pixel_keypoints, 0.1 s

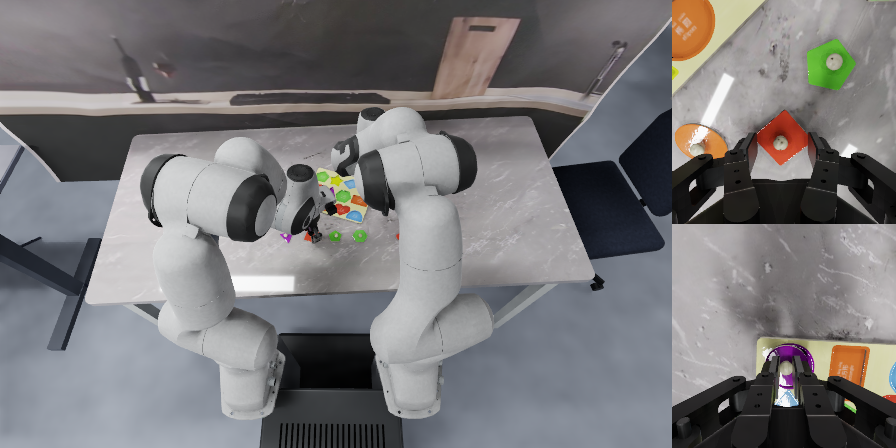R 114 -144 1330, 3 50 87, -28 84 -47, 12. L -83 31 1247, 3 49 87, 49 75 -44, 46. Camera 1121, -2 -49 -87

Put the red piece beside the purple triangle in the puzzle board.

R533407500533436498531442502 L472486500479523502472505498
